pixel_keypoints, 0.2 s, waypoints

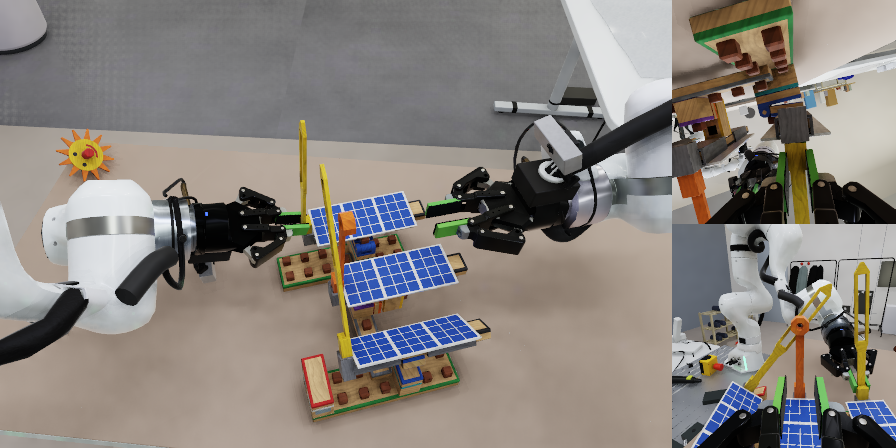R 137 -6 661, -97 17 -15, -23 -77 60, 30. L -60 -1 793, 92 -5 40, -26 -83 49, 19. Camera 738, 0 -64 -77

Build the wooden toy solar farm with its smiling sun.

R687471500610517498596470502 L387516482462495478465513494
